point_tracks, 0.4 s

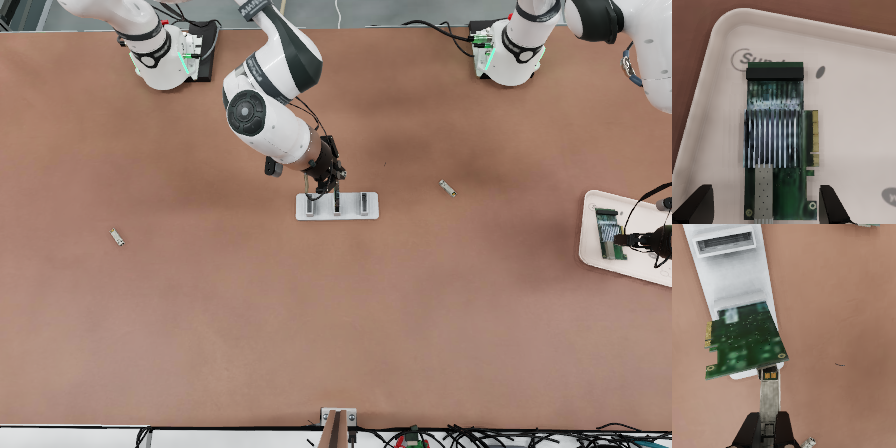R 6 -117 927, 41 14 90, 8 -99 12, 13. L 723 42 983, 5 2 100, 100 7 -5, 66. Camera 1042, -2 -33 -94
0: (315.2, 158.4, 0.819)
1: (338.2, 180.4, 0.925)
2: (339.3, 166.7, 0.929)
10: (669.7, 242.0, 0.863)
11: (649.4, 242.2, 0.981)
12: (613.3, 239.7, 0.985)

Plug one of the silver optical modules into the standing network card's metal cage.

0: (314.9, 160.7, 0.824)
1: (339.4, 180.1, 0.929)
2: (340.0, 171.7, 0.932)
10: (669.6, 242.1, 0.863)
11: (649.5, 242.3, 0.981)
12: (613.1, 239.7, 0.985)
